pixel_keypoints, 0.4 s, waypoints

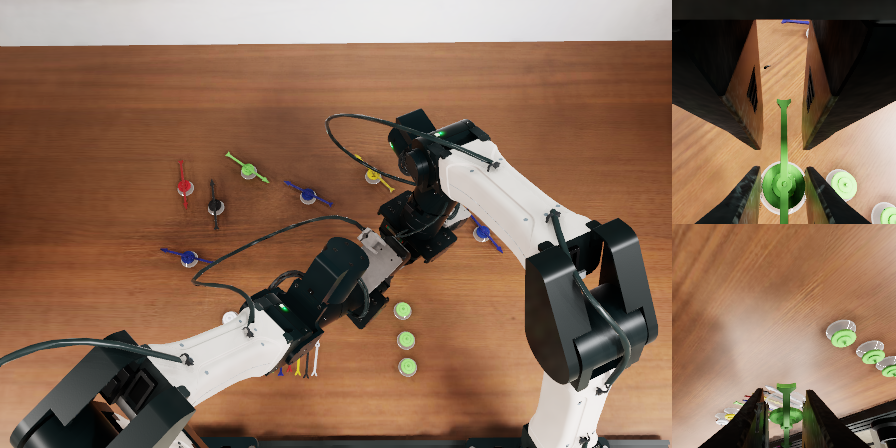R 93 50 852, -25 58 77, 64 70 -32, 23. L 68 73 850, 58 -19 79, 65 70 -30, 24. Camera 897, -1 -38 -92

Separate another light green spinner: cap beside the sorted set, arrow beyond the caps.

R591478499557542495566556503 L499608500549580504540565496
